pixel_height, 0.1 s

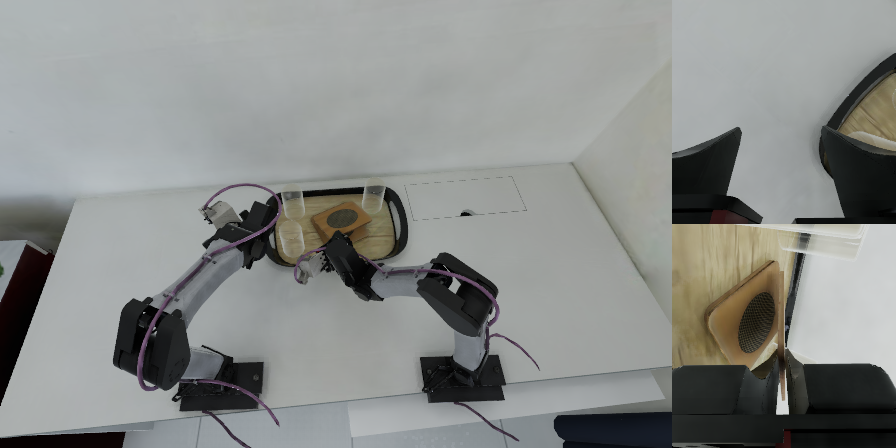R 13 870 479, -40 45 80, -22 -89 40, 6. L -259 821 408, -55 68 48, 67 1 74, 87. Camera 962, 1 86 51, 100 -1 0

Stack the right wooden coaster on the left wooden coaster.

R333234085502503500494 L237249142500500500501
